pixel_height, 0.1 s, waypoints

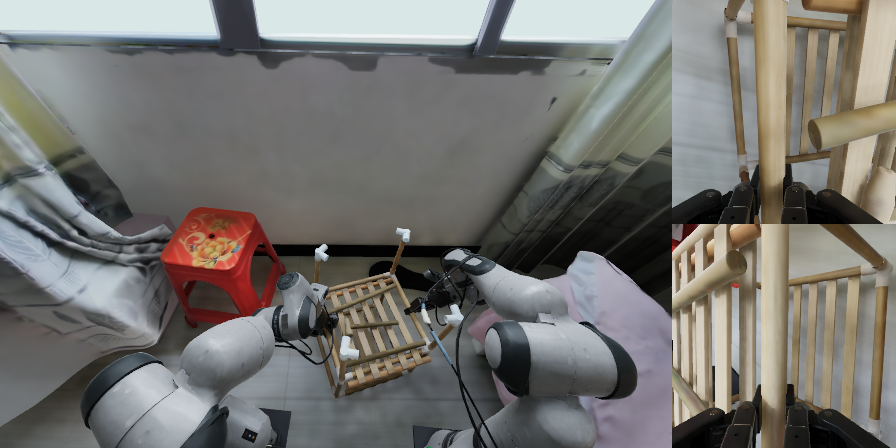R 311 1018 455, -71 70 -13, 67 71 21, 21. L -3 1017 369, 33 94 -7, 90 -29 31, 20. Camera 1337, 2 75 66, 100 -3 0

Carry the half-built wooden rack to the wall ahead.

R403307318499499500479 L323326319500500500480
